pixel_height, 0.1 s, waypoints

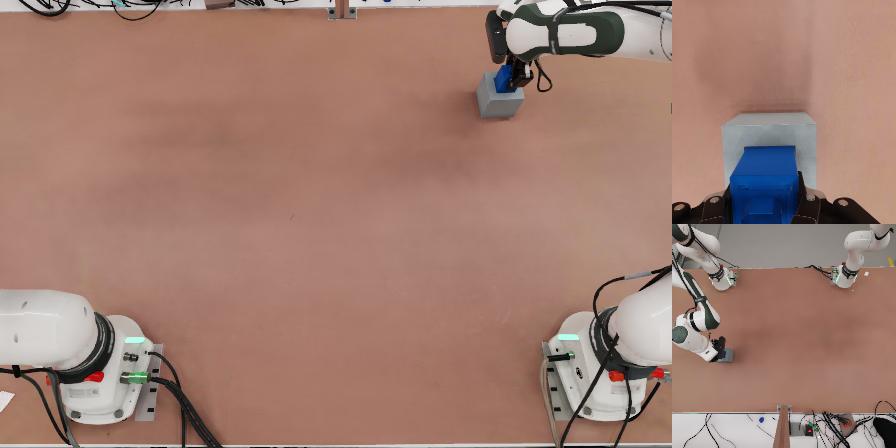R 422 933 745, 0 100 1, -4 -1 100, 47. Camera 1042, -2 93 36, 100 2 0

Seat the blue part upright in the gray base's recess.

R509082107497498503460
